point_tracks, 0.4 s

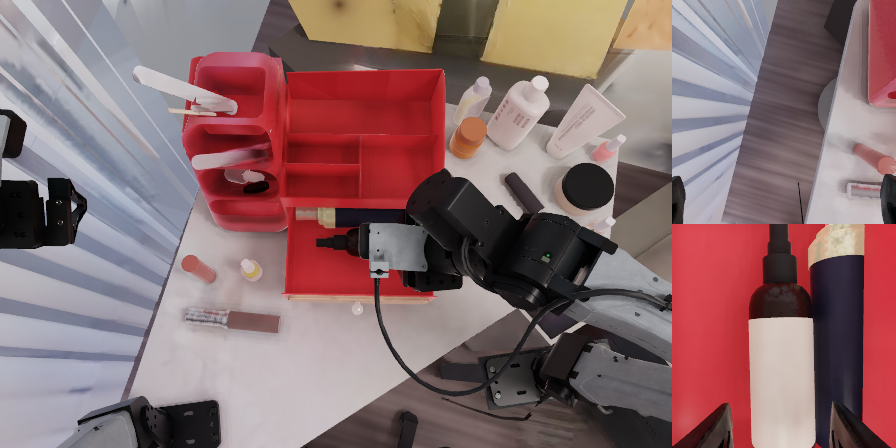R 89 28 661, -42 -1 91, -1 -100 -2, 49. L -341 -22 544, -2 -15 99, 100 1 3, 98. Camera 798, 0 -28 -96
0: (458.5, 250.0, 0.552)
1: (401.7, 269.8, 0.661)
2: (401.4, 219.5, 0.660)
10: (-48.3, 219.6, 0.426)
11: (86.1, 205.0, 0.546)
12: (-20.8, 204.1, 0.543)

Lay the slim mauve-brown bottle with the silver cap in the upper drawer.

0: (492.4, 240.3, 0.501)
1: (420.9, 258.8, 0.610)
2: (432.0, 206.0, 0.612)
10: (-6.8, 238.1, 0.444)
11: (113.3, 242.4, 0.566)
12: (14.9, 213.0, 0.561)
